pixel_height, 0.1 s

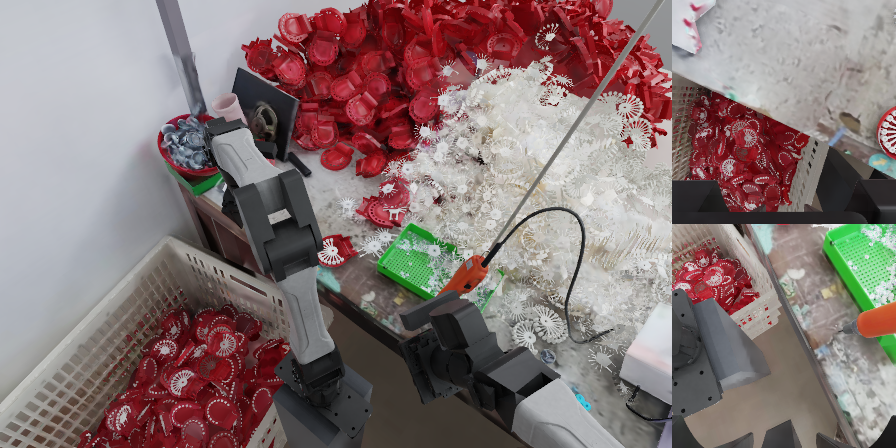R 165 747 264, -25 84 49, 89 0 46, 55. L -191 745 596, 6 97 22, 97 -1 -22, 33. Camera 1302, 0 78 63, 100 0 0

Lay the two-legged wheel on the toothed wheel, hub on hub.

R432377557501500501500 L249225557500500500501
